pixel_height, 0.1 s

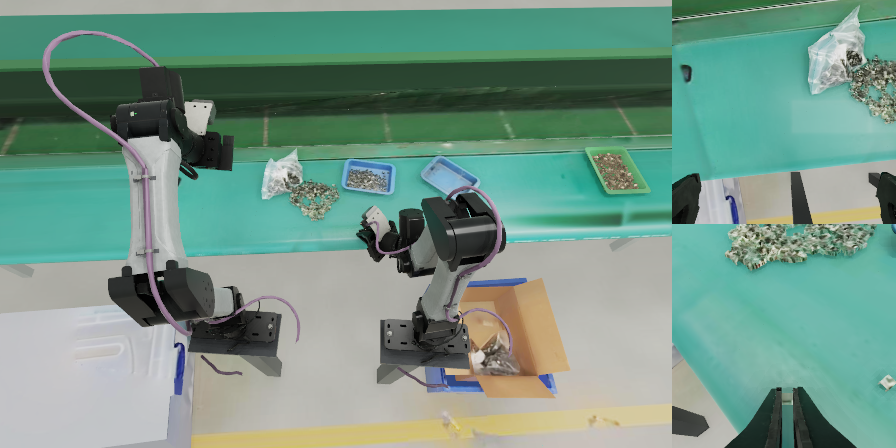R 87 881 455, -67 53 52, 64 5 76, 5. L -258 587 482, 1 88 48, 100 2 -5, 90. Camera 894, 2 87 48, 100 -2 0

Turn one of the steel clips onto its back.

R361228026514500504497 L207157307
